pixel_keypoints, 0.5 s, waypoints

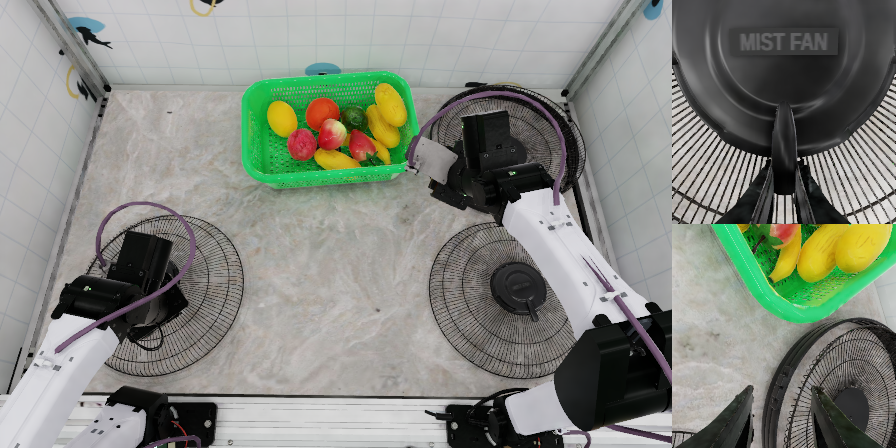R 190 -96 805, -19 -20 96, 40 -91 -11, 30. L -302 148 772, -12 20 97, 80 -56 22, 12. Camera 857, 0 -42 -91

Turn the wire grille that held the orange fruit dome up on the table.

R656423554641458545653428551 L308626500330624498321634500
